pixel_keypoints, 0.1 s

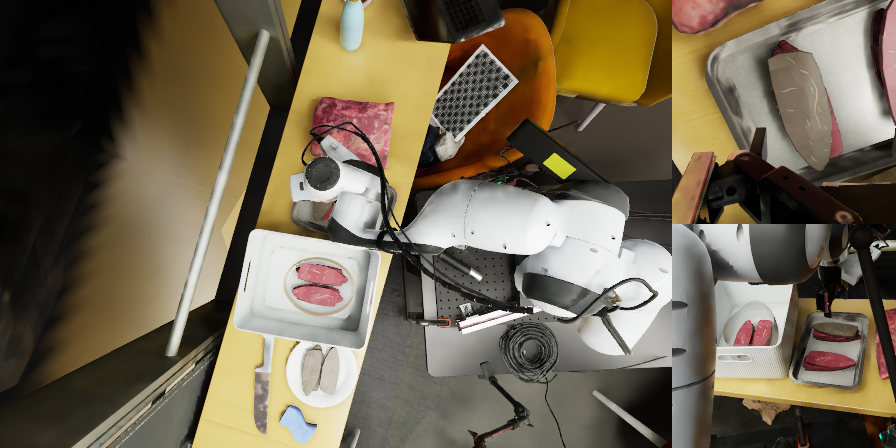R -19 -93 1045, 2 2 100, 79 61 -3, 89. Camera 1175, 0 -3 -100

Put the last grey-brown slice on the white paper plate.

R488450573475448564504467565
